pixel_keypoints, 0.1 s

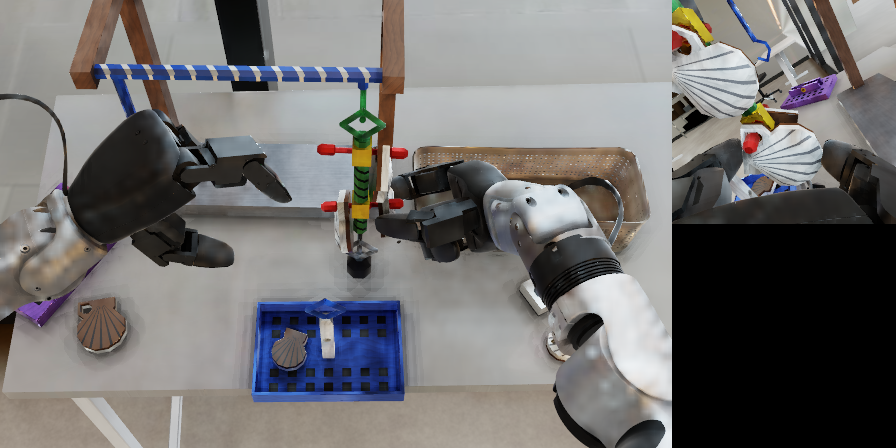R 46 -15 712, -99 8 8, 4 -42 91, 56, tips -24 65 126, -23 130 118, -53 60 57. L -65 -1 568, 73 29 62, 63 -65 -43, 60, tips 6 47 129, 6 116 134, 42 40 58. Camera 702, -2 -55 -83

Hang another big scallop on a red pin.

R671465503545488530545468475i500500500m500500500 L271420500449442497384552502t500500500i500499500
